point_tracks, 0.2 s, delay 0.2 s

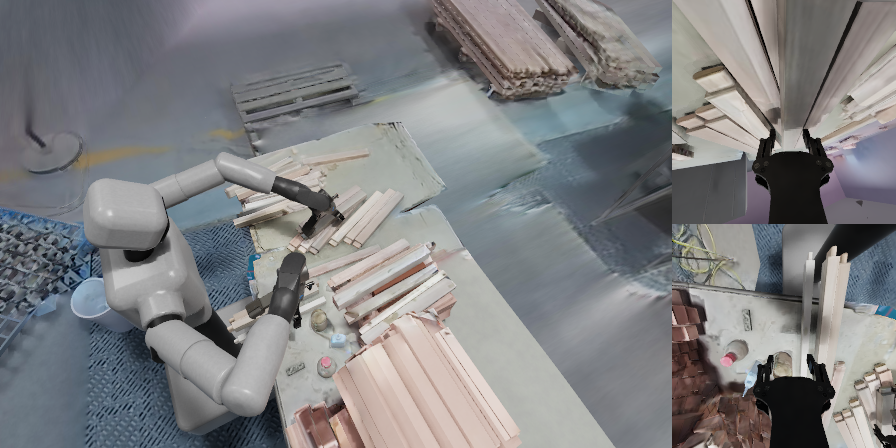R -141 293 1134, -12 62 78, -45 -73 51, 61. L 4 -46 1468, 23 11 97, -66 -71 24, 50. Camera 1238, -1 -57 -82
0: (292.8, 298.7, 1.041)
1: (297.0, 327.0, 1.114)
2: (287.1, 305.1, 1.155)
10: (329.8, 208.3, 1.353)
11: (331.4, 206.9, 1.477)
12: (342.7, 218.8, 1.460)

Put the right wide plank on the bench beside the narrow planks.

0: (292.8, 298.8, 1.041)
1: (297.0, 327.1, 1.113)
2: (287.0, 305.0, 1.155)
10: (331.1, 211.0, 1.351)
11: (332.5, 209.7, 1.475)
12: (343.8, 221.7, 1.458)
